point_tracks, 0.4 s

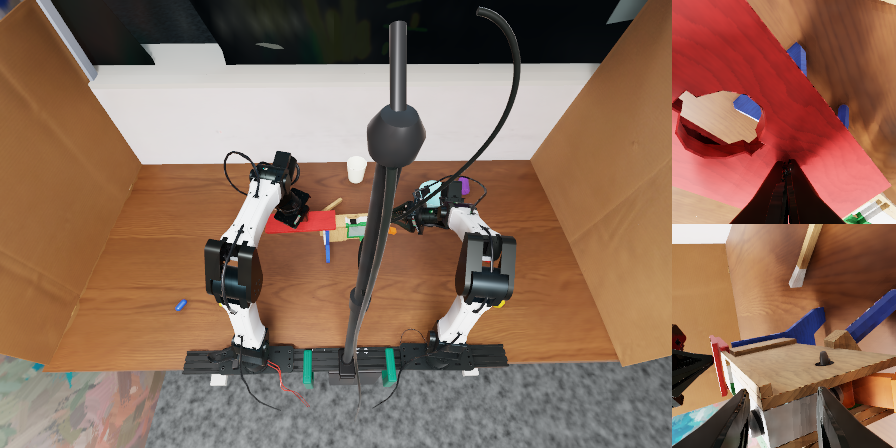R 174 -23 1009, -87 -3 49, 38 60 70, 30. L -93 -17 973, 33 37 87, 49 -85 18, 0. Camera 995, 1 -55 -84
0: (431.5, 217.3, 0.951)
1: (390.0, 211.6, 0.992)
2: (394.2, 221.6, 1.027)
10: (286.4, 200.9, 0.869)
11: (306.6, 215.5, 0.975)
12: (303.2, 221.2, 0.971)

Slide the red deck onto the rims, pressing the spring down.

0: (430.8, 220.5, 0.948)
1: (389.4, 215.3, 0.992)
2: (393.5, 224.8, 1.024)
10: (292.8, 206.1, 0.885)
11: (310.6, 221.9, 0.990)
12: (307.2, 227.4, 0.986)
